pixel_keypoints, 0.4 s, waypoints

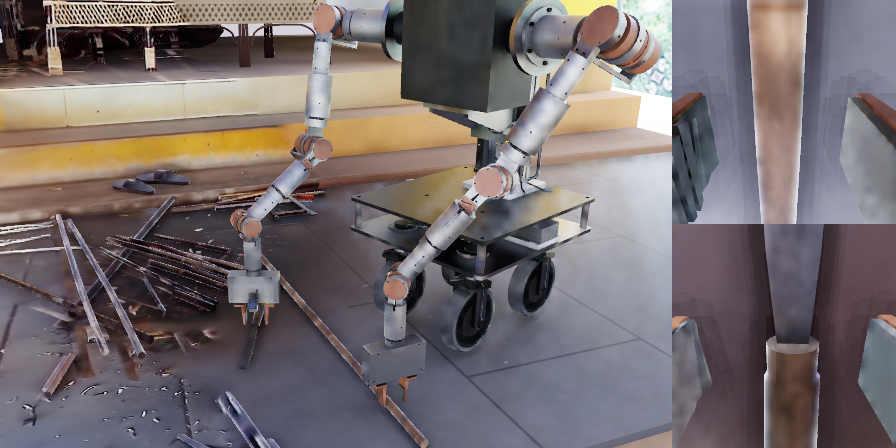R -233 276 1895, 0 94 35, -100 -1 3, 54. L 133 409 1534, 0 94 34, 91 -14 39, 44. Base. Camera 947, 0 -94 -34

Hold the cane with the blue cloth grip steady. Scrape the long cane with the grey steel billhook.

R420588502435644502407644502 L558694502567755502544766502 B500500500
